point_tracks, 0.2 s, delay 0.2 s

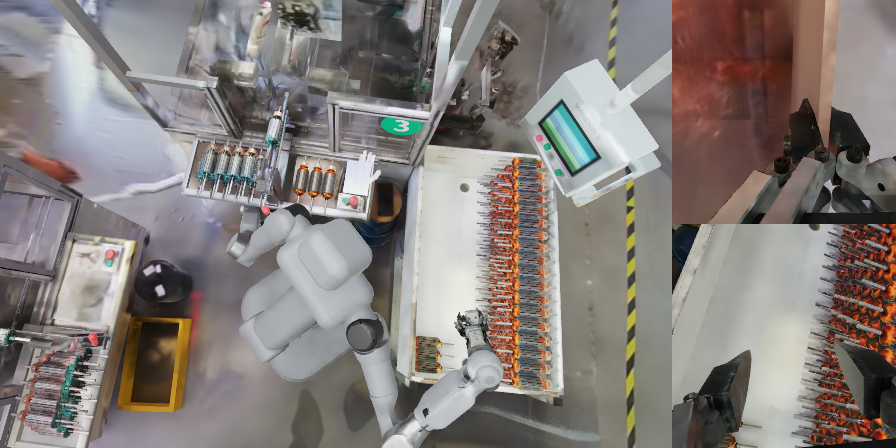R 461 307 1411, 15 -33 93, 93 -28 -25, 58. L -367 11 2185, 7 25 97, -15 96 -24, 6. Camera 2437, 0 -24 -97
0: (474.2, 332.1, 1.300)
1: (457.1, 314.6, 1.421)
2: (479.8, 309.5, 1.402)
10: (262.5, 220.4, 2.069)
11: (267.5, 228.4, 2.182)
12: (268.4, 223.8, 2.188)

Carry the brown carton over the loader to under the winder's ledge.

0: (474.1, 332.1, 1.300)
1: (457.0, 314.7, 1.421)
2: (479.9, 309.5, 1.402)
10: (262.3, 220.4, 2.069)
11: (266.8, 231.0, 2.178)
12: (268.7, 221.2, 2.191)
